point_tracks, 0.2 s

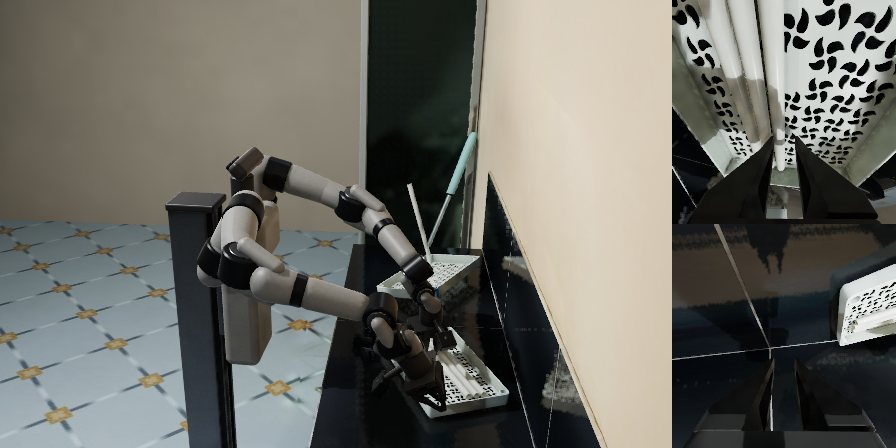R 212 361 1346, 52 80 30, 16 -44 89, 25. L 244 323 1717, 5 89 46, -96 18 -23, 25. Base. Camera 925, 0 -94 -34
0: (412.0, 358.6, 1.310)
1: (440.8, 410.0, 1.326)
2: (441.3, 395.0, 1.366)
10: (431.1, 310.7, 1.661)
11: (422.4, 351.1, 1.711)
12: (438.5, 347.3, 1.722)
base: (0.000, 0.000, 0.000)

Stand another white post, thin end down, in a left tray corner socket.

0: (412.0, 358.6, 1.310)
1: (440.8, 410.0, 1.326)
2: (441.2, 395.0, 1.366)
10: (429.7, 313.6, 1.664)
11: (420.5, 354.0, 1.713)
12: (436.5, 350.3, 1.724)
